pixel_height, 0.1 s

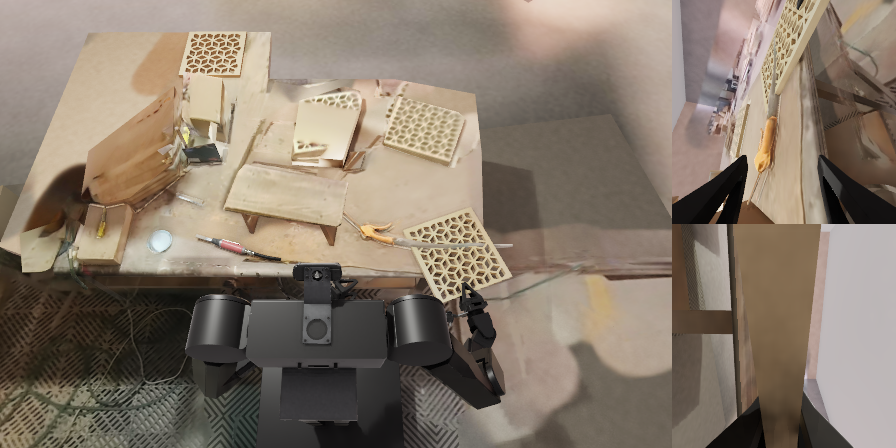R 430 1350 451, -24 1 97, 0 -100 1, 16. L 48 1271 420, 82 28 51, -2 89 -46, 54. Camera 1359, -1 89 46, 100 1 0

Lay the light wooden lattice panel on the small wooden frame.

R463298013499502499484 L354288088500500500501
